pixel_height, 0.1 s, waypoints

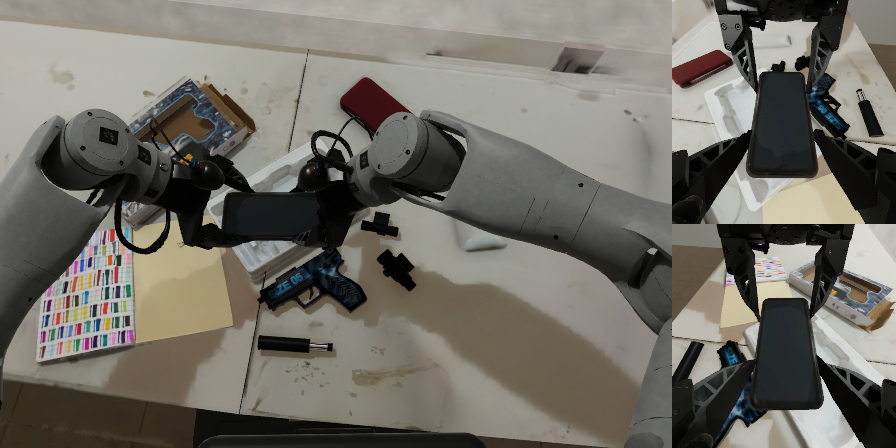R -65 722 294, -64 77 0, 0 0 100, 80. L -138 721 295, 64 77 0, 0 -1 -100, 82. Camera 806, 0 93 36, 100 0 0

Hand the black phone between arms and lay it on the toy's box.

R295215084500501501481 L249215084501499499500
